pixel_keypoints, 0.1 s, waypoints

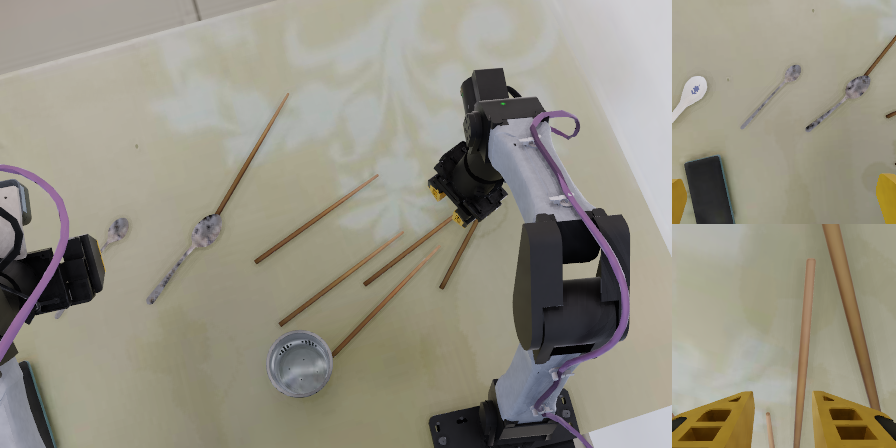R 168 -29 1065, -19 37 91, 63 76 -18, 27. L -320 45 778, -10 -18 98, 98 -21 6, 93. Camera 1060, 0 -26 -96

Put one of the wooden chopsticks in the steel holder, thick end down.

R644422503604465501623497500
